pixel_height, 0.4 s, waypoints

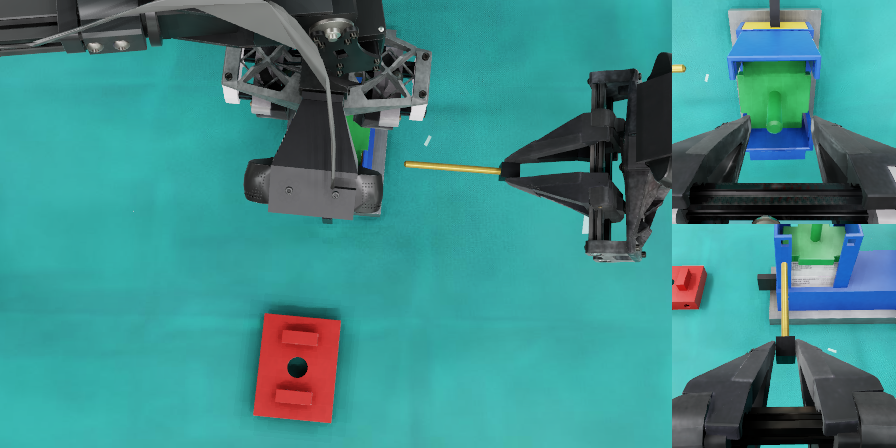R 151 665 178, -88 47 8, 9 0 100, 13. L -14 637 224, -3 100 0, -99 -3 10, 42. Camera 800, -1 98 19, 100 1 0

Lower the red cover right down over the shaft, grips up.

R520171135500500500487 L303286134500500497514
